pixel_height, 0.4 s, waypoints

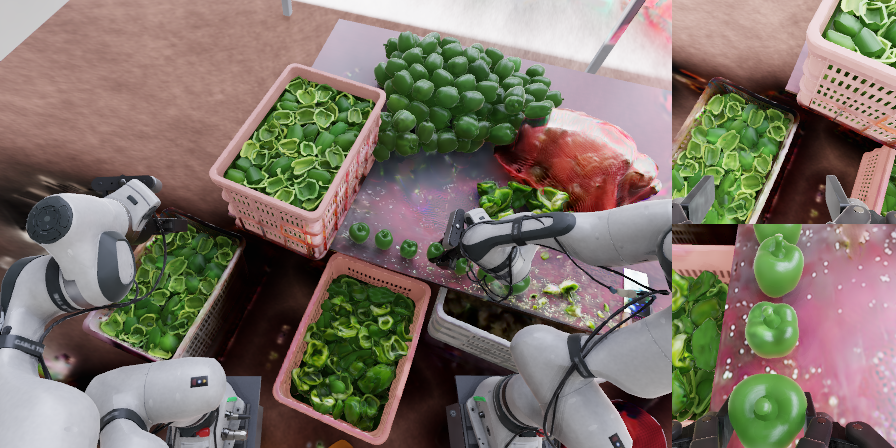R 294 1126 512, -51 84 19, 35 0 94, 53. L -405 796 428, 2 89 45, 100 -3 2, 89. Camera 1186, -1 88 48, 100 1 0

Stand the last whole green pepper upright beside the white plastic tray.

R434254053500500498461
